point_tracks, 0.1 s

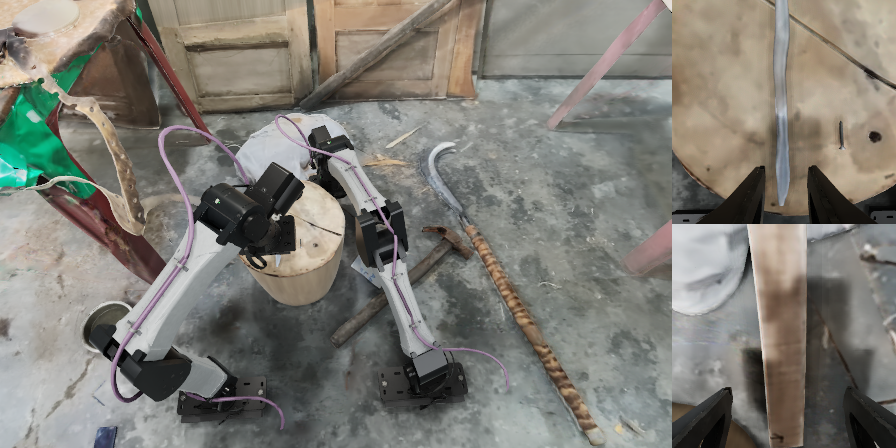R -26 -78 1089, -10 38 92, 95 -24 20, 65. L -122 36 753, 4 18 98, 100 -8 -2, 24. Camera 968, -2 -52 -85
0: (330.9, 176.6, 0.979)
1: (313.1, 200.5, 1.081)
2: (341.0, 194.0, 1.098)
10: (261.6, 232.0, 0.635)
11: (286.2, 240.8, 0.752)
12: (264.6, 242.6, 0.753)

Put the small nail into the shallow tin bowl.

0: (331.2, 176.1, 0.979)
1: (313.4, 199.9, 1.081)
2: (341.4, 193.3, 1.098)
10: (274.4, 225.7, 0.643)
11: (295.1, 235.6, 0.761)
12: (273.4, 237.5, 0.760)
